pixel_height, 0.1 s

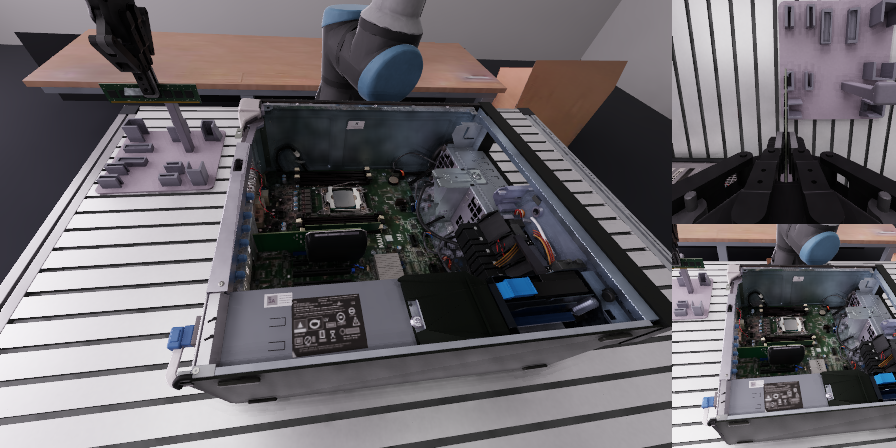R -263 200 415, 1 100 0, -11 0 99, 4. Camera 414, 6 78 63, 100 -7 0

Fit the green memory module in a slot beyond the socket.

R201062257500500501496
